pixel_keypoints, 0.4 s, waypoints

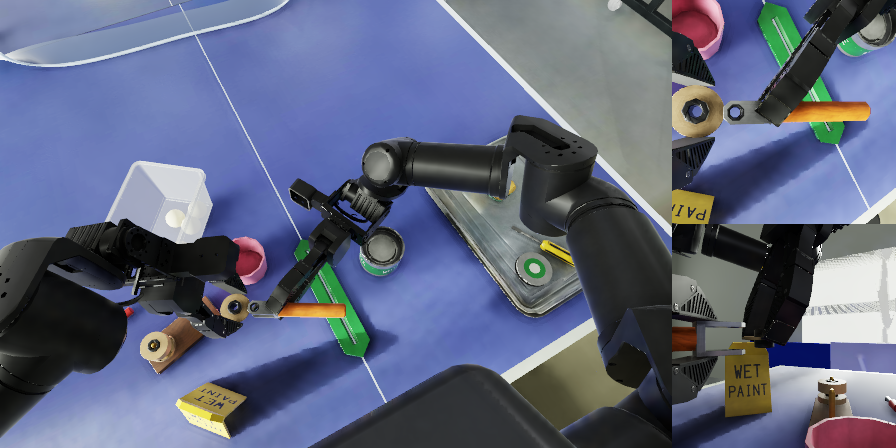R -99 141 623, -60 72 -34, 1 43 91, 33. L -168 139 619, 32 42 85, -3 90 -43, 49. Camera 756, 0 -43 -90

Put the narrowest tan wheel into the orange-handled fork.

R485545500440622524443627477 L361597498405650504409600494
